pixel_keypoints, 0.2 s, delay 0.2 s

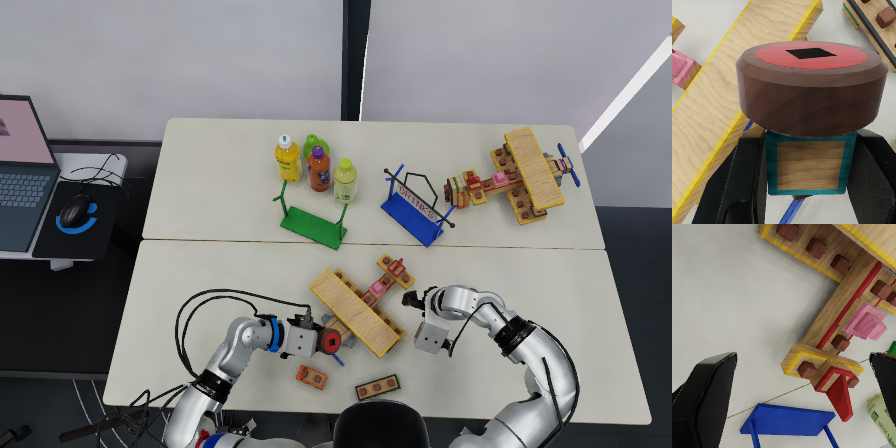R 177 173 930, -23 22 95, -93 -35 -14, 69. L -31 236 913, 78 20 59, -16 98 -12, 31. Camera 1048, -2 -44 -90

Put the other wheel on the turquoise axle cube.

R624619522625631517586603532 L435665500484683501486657499
